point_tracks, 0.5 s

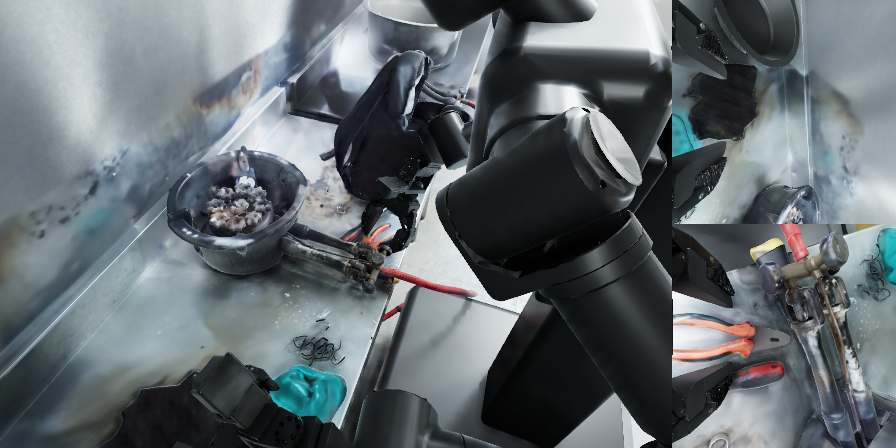R 105 56 1135, -43 80 41, -65 -59 48, 73. L -196 267 601, -72 12 69, 49 -62 61, 82. Camera 844, 1 -71 -71
0: (397.6, 208.0, 1.085)
1: (388.0, 256.0, 1.112)
2: (363.7, 234.4, 1.157)
10: (245.5, 432.0, 0.518)
11: (220.7, 382.9, 0.632)
12: (170.6, 448.1, 0.569)

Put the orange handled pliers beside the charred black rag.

0: (401.3, 204.8, 1.083)
1: (384.3, 246.7, 1.123)
2: (373.8, 237.2, 1.143)
10: (245.4, 432.2, 0.518)
11: (220.7, 383.0, 0.632)
12: (170.6, 448.3, 0.569)
